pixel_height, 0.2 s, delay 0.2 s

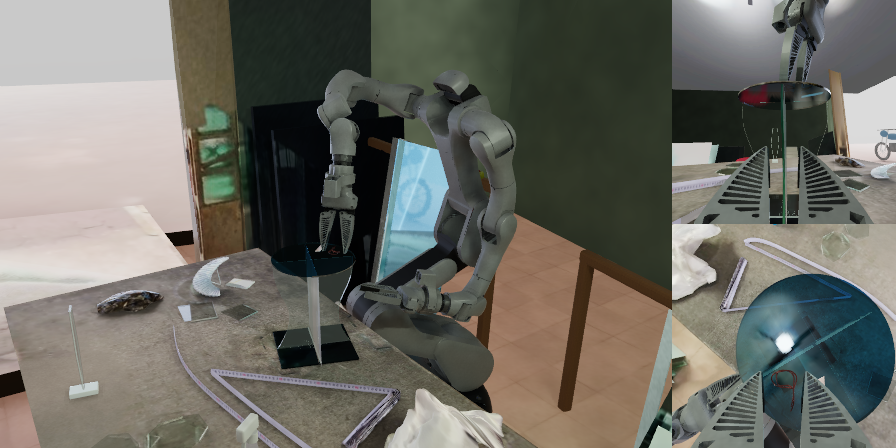R -4 651 1588, -8 97 -25, -95 0 30, 54. L 92 795 1591, -93 -27 -24, -25 1 97, 39. Camera 959, 0 34 94, 100 0 0

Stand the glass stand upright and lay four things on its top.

R331236341500500500501 L367291164500500500501
